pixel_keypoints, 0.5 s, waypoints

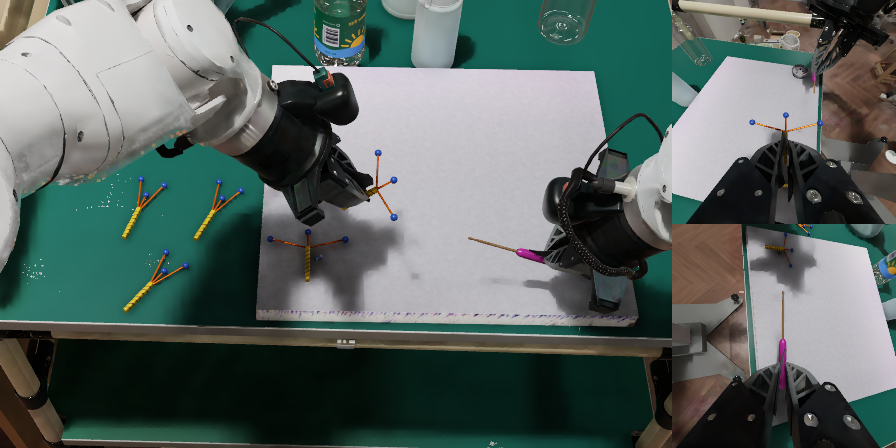R 202 30 932, -34 28 90, 15 -93 34, 8. L 17 -29 918, 60 39 70, 16 79 -59, 4. Camera 870, 1 -56 -83

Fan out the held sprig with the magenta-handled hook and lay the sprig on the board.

R808496515761601509759573509 L458374508521477519524451512
